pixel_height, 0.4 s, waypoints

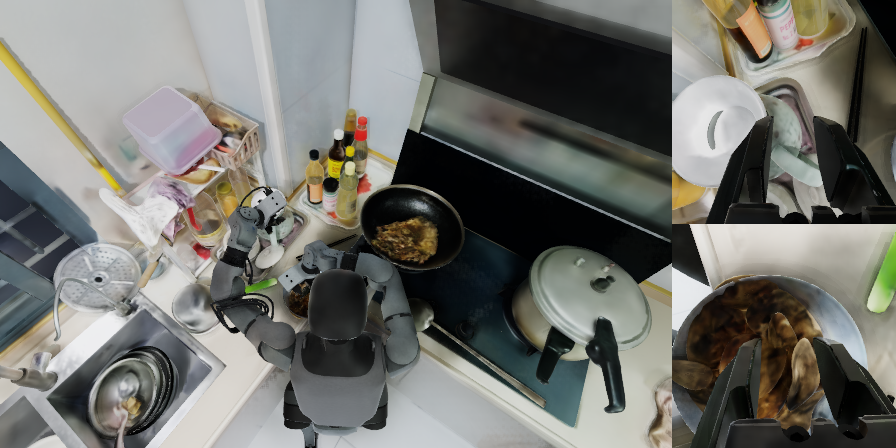R -84 936 397, -30 92 -24, -63 0 78, 35. L -147 812 583, 46 68 57, 59 24 -77, 27. Camera 999, 2 83 56, 100 -3 0

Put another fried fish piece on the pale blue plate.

R313271132486537517501 L280216188500500500501
